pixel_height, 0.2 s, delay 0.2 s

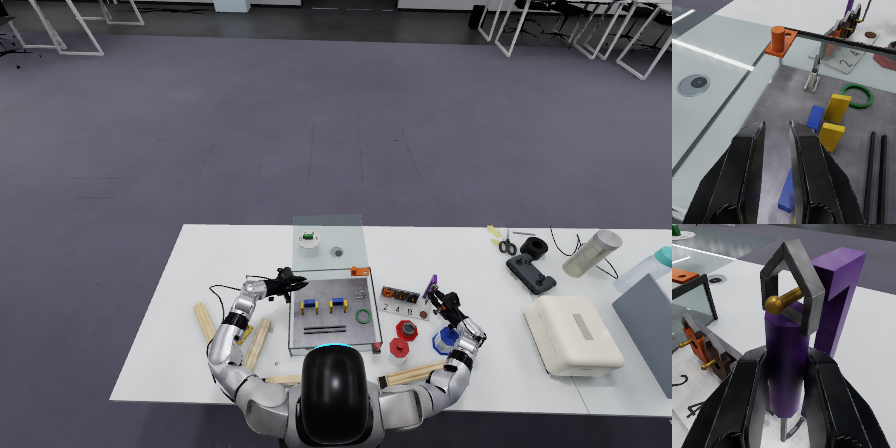R 337 906 475, -44 19 88, 89 -1 45, 16. L -88 868 488, 83 38 40, 43 0 -90, 13. Camera 1027, 1 76 65, 100 -2 0

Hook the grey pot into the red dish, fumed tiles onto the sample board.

R432292115499500500484 L304282160500500500499
